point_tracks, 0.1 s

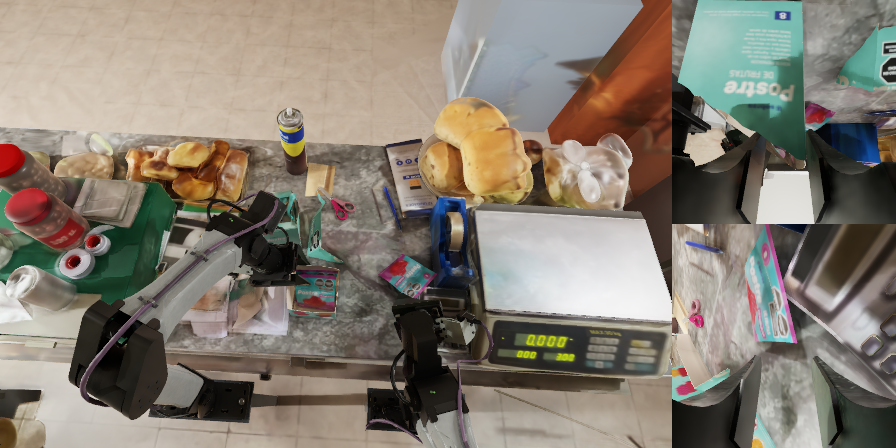R 160 184 852, 23 -47 85, 34 86 38, 42. L -70 111 819, 33 43 84, 7 -90 43, 33. Camera 894, 1 -43 -90
0: (402.4, 344.1, 0.750)
1: (402.8, 294.2, 0.840)
2: (410.1, 315.2, 0.864)
10: (278.3, 255.1, 0.718)
11: (305.0, 263.3, 0.831)
12: (302.5, 286.4, 0.808)

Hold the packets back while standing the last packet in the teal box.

0: (402.5, 344.2, 0.753)
1: (405.0, 294.2, 0.841)
2: (411.8, 315.2, 0.865)
10: (278.4, 255.1, 0.719)
11: (305.0, 263.5, 0.830)
12: (302.6, 286.1, 0.808)
